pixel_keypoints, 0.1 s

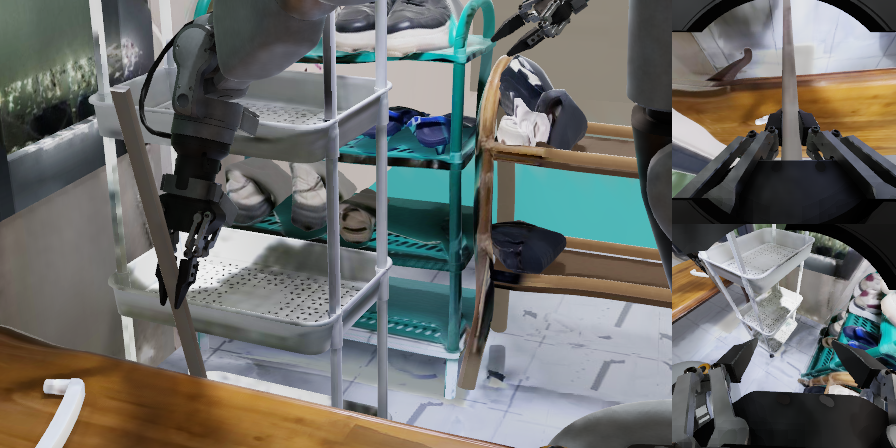R 256 -275 1693, -80 59 15, -11 -38 92, 98. L -194 87 1277, -19 98 0, 89 17 -42, 20. Camera 736, 0 -93 -37

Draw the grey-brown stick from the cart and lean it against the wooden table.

L348466501337617503322612496
